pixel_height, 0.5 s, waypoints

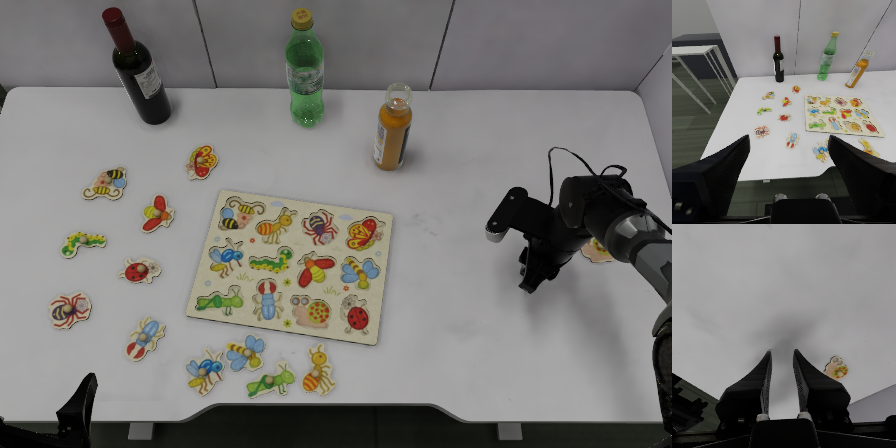R 304 781 312, 0 100 3, 58 -3 81, 27. L -308 609 105, 3 54 84, 100 2 -5, 99. Camera 847, 1 90 43, 100 -1 0

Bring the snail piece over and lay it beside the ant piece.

R607233051496493499501 L038384238
